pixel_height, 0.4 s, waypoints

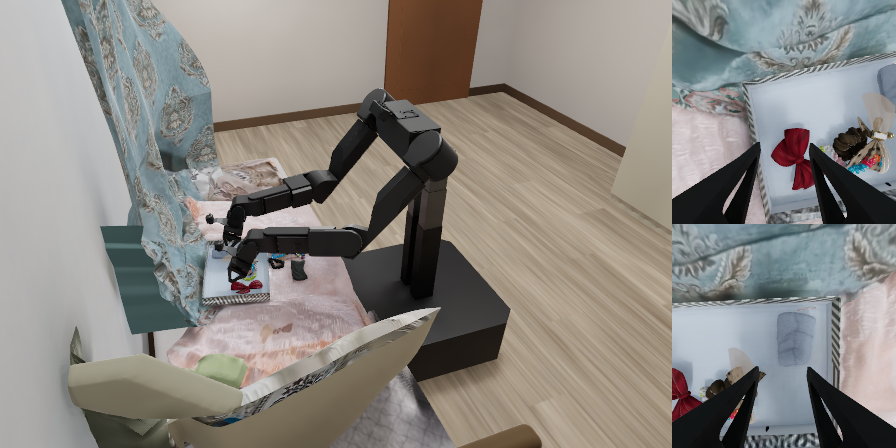R -402 1139 1535, -32 95 -4, -9 1 100, 53. L -351 1123 1334, -49 87 3, 7 1 100, 55. Base. Camera 1220, 0 56 83, 100 0 0

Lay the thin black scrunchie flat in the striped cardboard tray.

R255248076503476492485 L255282111501497498501
